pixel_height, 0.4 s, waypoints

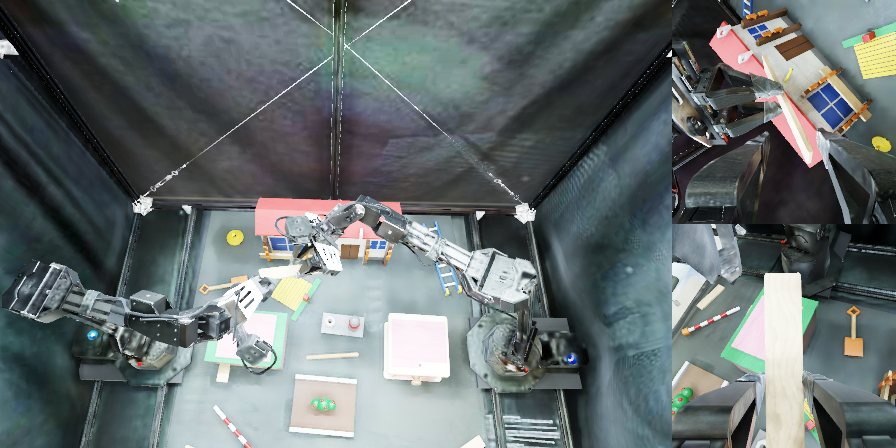R -73 946 343, -65 67 -36, -35 16 92, 25. L -126 898 284, 52 68 52, -62 72 -31, 36. Camera 1238, 2 90 43, 100 -2 0

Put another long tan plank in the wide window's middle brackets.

R296269292500500500489 L244278336485528452498
